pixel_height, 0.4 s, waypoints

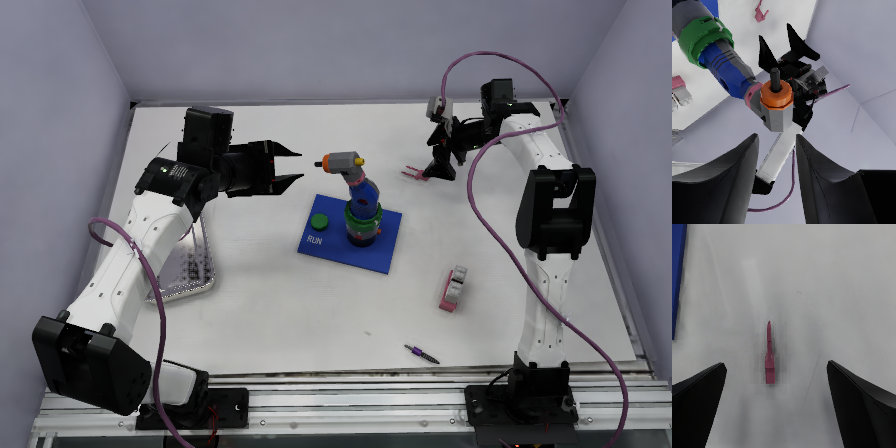R 217 885 684, -81 55 20, 21 -4 98, 85. L -73 678 503, 50 65 58, -8 -62 78, 31. Camera 969, 0 87 50, 100 -1 0

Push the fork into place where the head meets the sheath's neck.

R427160078496498503501 L292166291500500500501
